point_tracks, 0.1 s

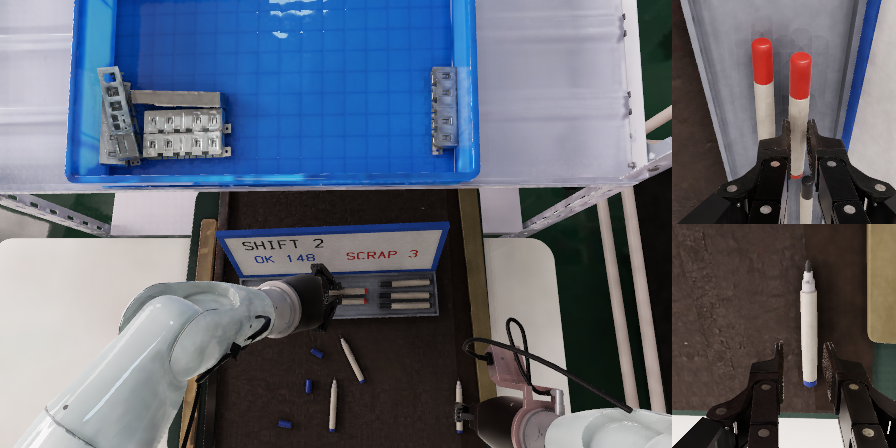R 226 321 726, -9 28 96, 99 12 6, 23. L 7 127 776, 35 7 93, -3 -100 9, 9. Camera 871, -5 -22 -97
0: (498.0, 420.2, 0.611)
1: (454.0, 407.4, 0.724)
2: (477.8, 409.6, 0.727)
10: (313.7, 298.1, 0.664)
11: (339.5, 284.2, 0.777)
12: (340.0, 300.2, 0.774)

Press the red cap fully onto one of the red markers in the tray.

0: (487.3, 417.4, 0.615)
1: (452.2, 407.1, 0.731)
2: (477.7, 408.8, 0.729)
10: (313.8, 297.0, 0.671)
11: (339.4, 285.7, 0.784)
12: (339.7, 296.5, 0.782)
